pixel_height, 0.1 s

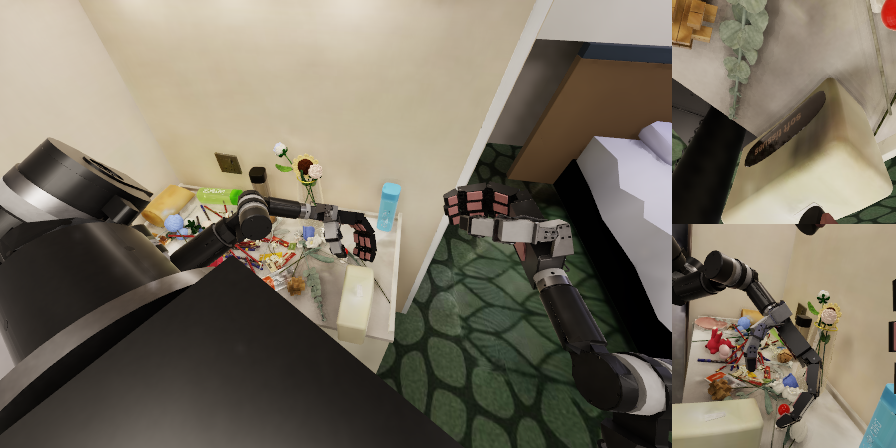R 252 405 370, -59 -54 60, 2 73 68, 83, tips -31 89 164, -3 175 199, -8 200 174, -6 219 146. L 32 658 456, 75 0 -67, -31 -89 -34, 94, tips -28 -96 160, 10 -196 198, 4 -220 173, 3 -235 141. Base. Head 39 49. Camera 819, 0 75 66, 100 0 0

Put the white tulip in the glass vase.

R460219414500500500499t499500500i500500500m500500500r500500500 L347255160500500500499t499500499i500500500m500500500r500500500 B500500500 E500500
